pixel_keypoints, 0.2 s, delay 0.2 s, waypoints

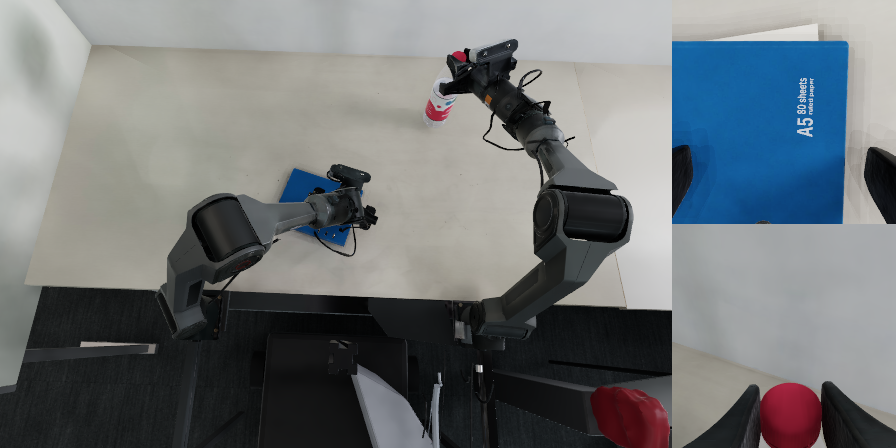R 262 -352 782, -37 -75 55, 92 -37 11, 31. L 12 -36 899, -4 -1 100, 94 34 4, 98. Camera 878, 1 -29 -96

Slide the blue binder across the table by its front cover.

R652307515611265514627256513 L494469512516485510468460510
